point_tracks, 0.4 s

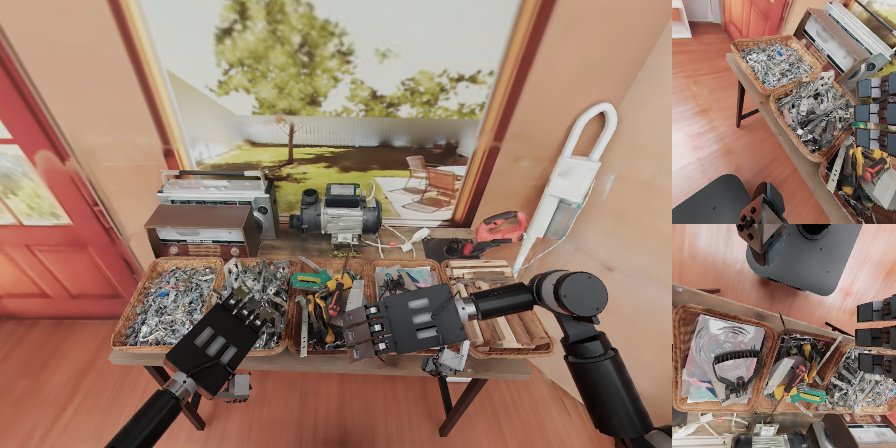R 140 267 665, 17 49 86, 87 34 -36, 114, tips -112 -40 144, -161 -173 131, -136 -195 131, -110 -215 123. L -209 285 663, -37 62 69, -17 -77 61, 114, tips -112 41 144, -160 174 130, -136 196 130, -109 215 121. Base. Head 0 41. Camera 887, 1 -75 -66
0: (403.9, 342.9, 0.562)
1: (373.9, 337.4, 0.690)
2: (434.8, 368.7, 0.641)
3: (-0.112, -0.040, 0.144)
4: (-0.161, -0.173, 0.131)
5: (-0.136, -0.195, 0.131)
6: (-0.110, -0.215, 0.123)
10: (245.4, 339.7, 0.581)
11: (236.1, 329.9, 0.704)
12: (234.5, 397.1, 0.622)
13: (-0.112, 0.041, 0.144)
14: (-0.160, 0.174, 0.130)
15: (-0.136, 0.196, 0.130)
16: (-0.109, 0.215, 0.121)
base: (0.000, 0.000, 0.000)
head: (0.000, 0.717)

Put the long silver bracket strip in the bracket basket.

6: (-0.109, -0.214, 0.123)
10: (245.4, 339.6, 0.581)
11: (236.1, 329.7, 0.704)
12: (234.5, 396.9, 0.623)
14: (-0.161, 0.174, 0.130)
15: (-0.135, 0.196, 0.130)
16: (-0.109, 0.214, 0.122)
base: (0.020, -0.001, -0.001)
